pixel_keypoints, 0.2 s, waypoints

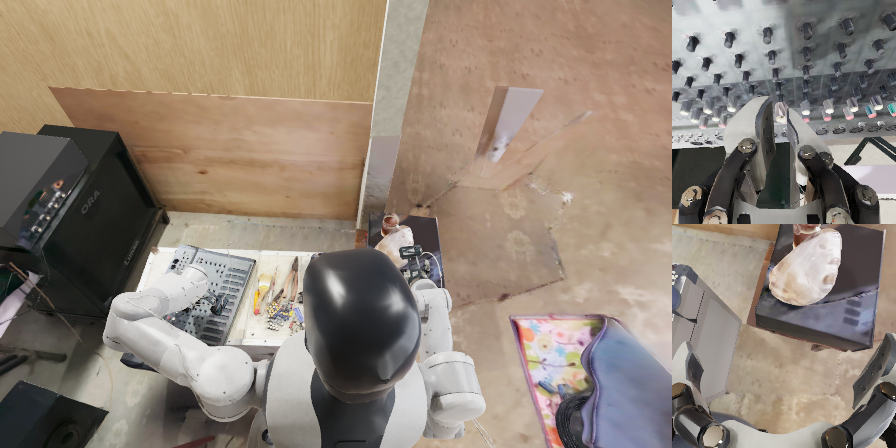R 248 150 1333, -12 -33 94, 99 -11 9, 126. L -532 299 1389, -30 48 82, -28 78 -56, 8. Camera 1410, 3 -57 -82

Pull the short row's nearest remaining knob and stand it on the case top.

L372614488371631492374625488
